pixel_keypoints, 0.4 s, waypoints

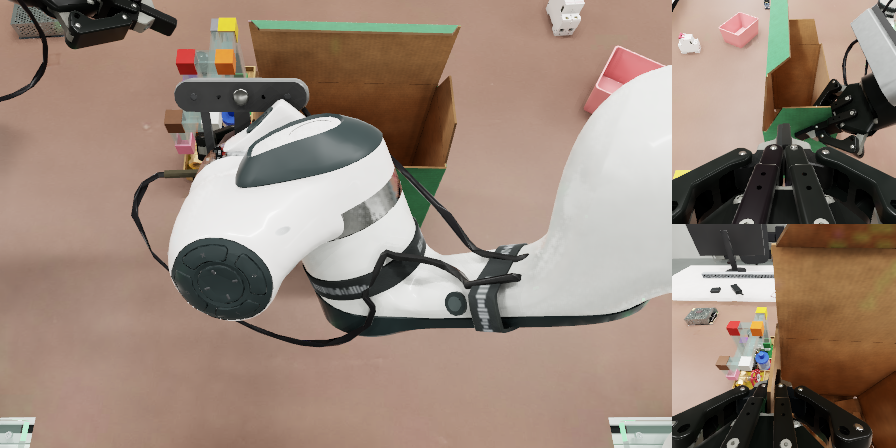R -97 -120 679, -6 -46 89, 100 -2 5, 4. L -179 -207 561, 81 24 53, -1 92 -39, 0. Camera 834, 1 -40 -92

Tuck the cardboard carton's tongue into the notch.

R415416525416366523432365522 L200128499327210502329193498
